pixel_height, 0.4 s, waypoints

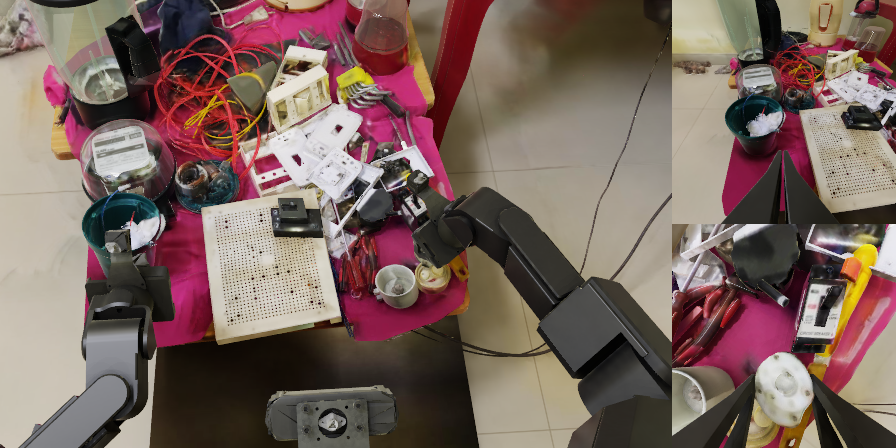R 153 1052 684, -29 90 32, 73 0 68, 49. L -261 892 549, -5 41 91, 100 0 6, 2. Camera 1094, 0 83 57, 100 0 0

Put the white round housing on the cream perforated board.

R432238057500501500457 L142262201500500500501
